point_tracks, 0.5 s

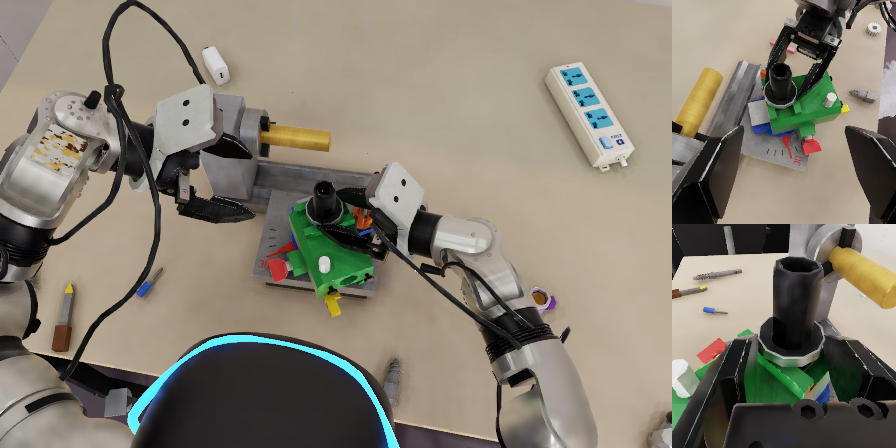R -3 -14 655, -88 -22 41, 40 -81 42, 44. L -95 -43 569, 78 22 59, 12 87 -48, 70. Camera 710, 0 -46 -89
0: (430.6, 235.5, 0.606)
1: (322.7, 234.1, 0.642)
2: (344.4, 190.8, 0.669)
10: (126.3, 147.3, 0.498)
11: (245.0, 220.4, 0.548)
12: (241.7, 147.3, 0.591)

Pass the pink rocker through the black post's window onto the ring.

0: (429.4, 236.0, 0.606)
1: (319.5, 238.7, 0.639)
2: (344.9, 187.8, 0.671)
10: (126.4, 147.2, 0.498)
11: (244.9, 220.6, 0.547)
12: (241.7, 147.2, 0.591)
